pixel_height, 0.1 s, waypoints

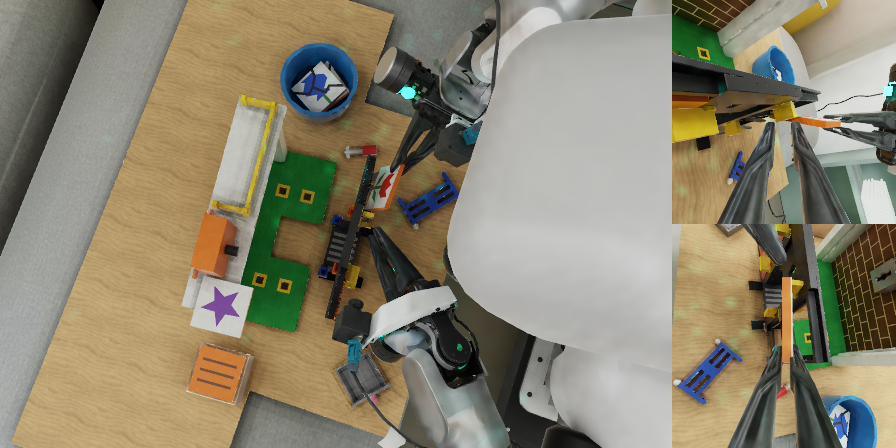R 71 795 214, -50 66 -56, -86 -38 33, 6. L 44 808 130, -41 25 88, 36 -84 41, 13. Camera 955, 0 98 18, 100 0 0

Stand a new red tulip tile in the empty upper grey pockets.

R400164159500500500494 L377243147500500500487
